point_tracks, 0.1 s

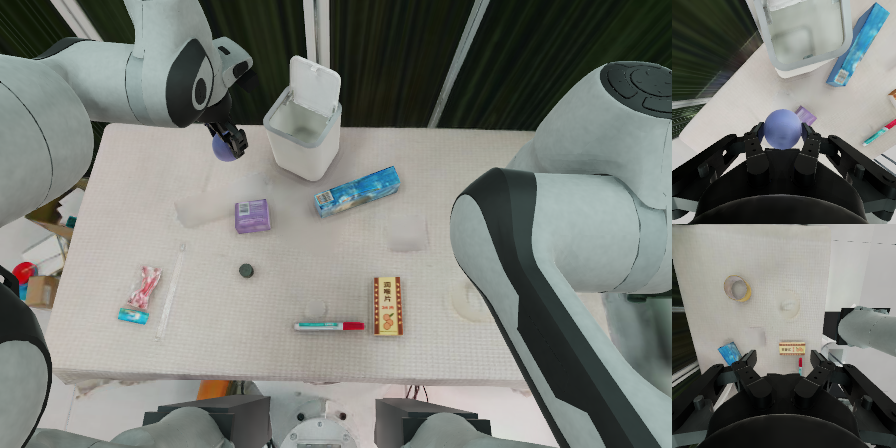R 224 27 585, -2 39 92, -2 92 -39, 85. L -213 -161 753, 0 36 93, 72 65 -25, 56. Camera 853, 2 -38 -93
0: (520.2, 207.7, 0.474)
1: (479.4, 210.4, 0.605)
2: (488.7, 275.3, 0.564)
10: (208.1, 101.0, 0.641)
11: (239.8, 153.0, 0.743)
12: (214.5, 130.0, 0.762)

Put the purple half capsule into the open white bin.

10: (229.3, 81.9, 0.644)
11: (251.0, 130.7, 0.751)
12: (237.3, 121.5, 0.759)
